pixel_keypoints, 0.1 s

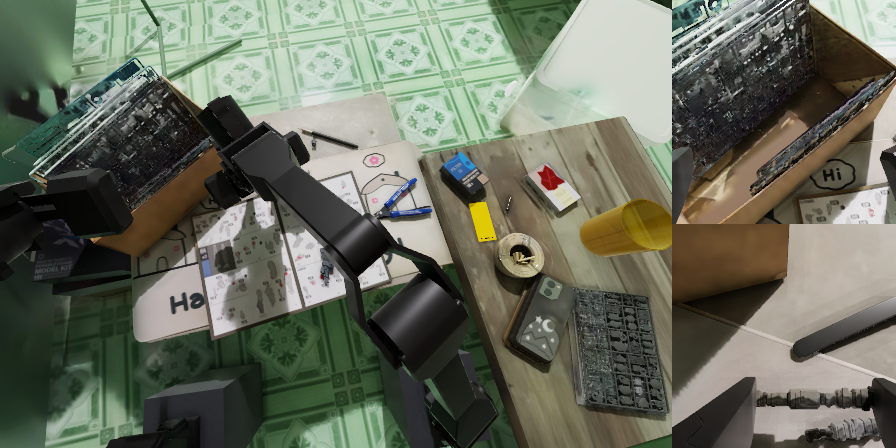R -158 -107 593, -27 -15 95, 83 -53 16, 41. L -307 -45 330, -11 -52 84, 99 -14 5, 86. Camera 584, 0 -29 -96

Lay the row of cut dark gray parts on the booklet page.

R425418485411431489434411487 L137534500279432500184451500
